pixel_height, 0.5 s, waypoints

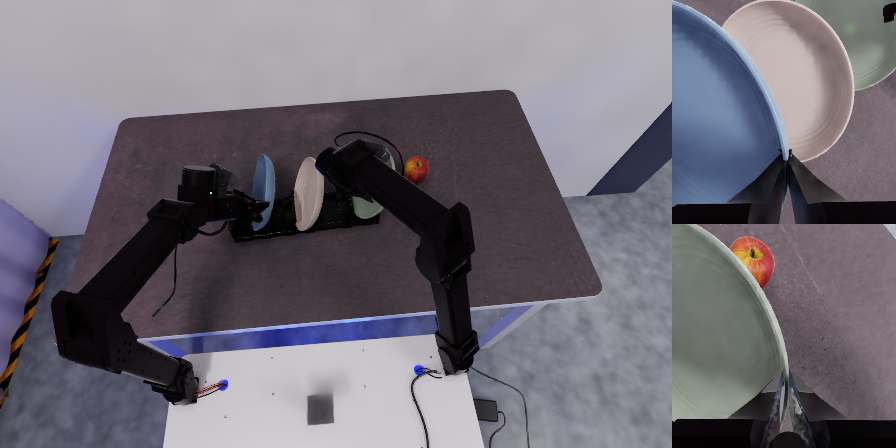R 112 757 558, 56 71 43, 79 -31 -53, 3. L -192 751 510, 65 60 47, 73 -30 -62, 3. Camera 941, -2 86 52, 100 3 0

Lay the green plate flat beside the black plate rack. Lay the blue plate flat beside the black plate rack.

R404182232501500500497 L268201238501500500497
